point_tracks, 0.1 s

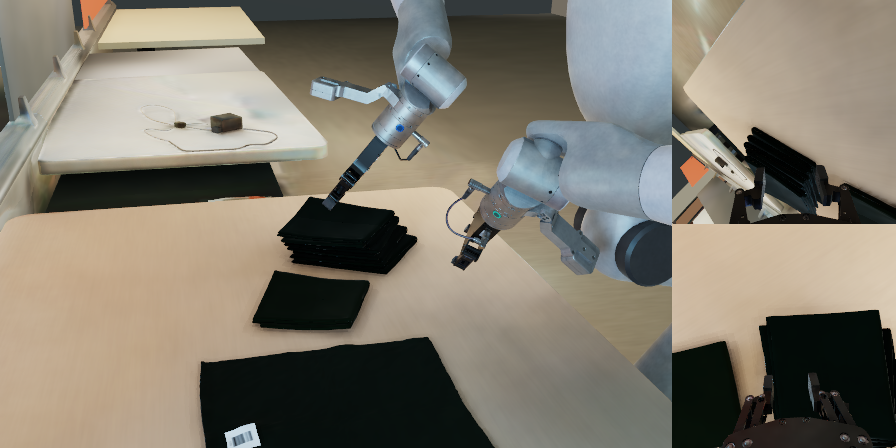R 0 -47 1217, -57 66 48, 32 -36 88, 35. L 198 31 1120, -17 36 92, -41 82 -39, 50. Camera 545, 0 -92 -38
0: (379.9, 143.2, 1.159)
1: (330.7, 201.1, 1.193)
2: (341.3, 190.3, 1.240)
10: (496.0, 215.6, 1.009)
11: (458.9, 264.0, 1.106)
12: (474.5, 225.6, 1.133)

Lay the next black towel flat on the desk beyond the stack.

0: (380.0, 144.1, 1.159)
1: (330.6, 201.9, 1.192)
2: (341.3, 191.0, 1.241)
10: (495.8, 215.4, 1.009)
11: (458.8, 264.0, 1.106)
12: (474.4, 225.5, 1.134)
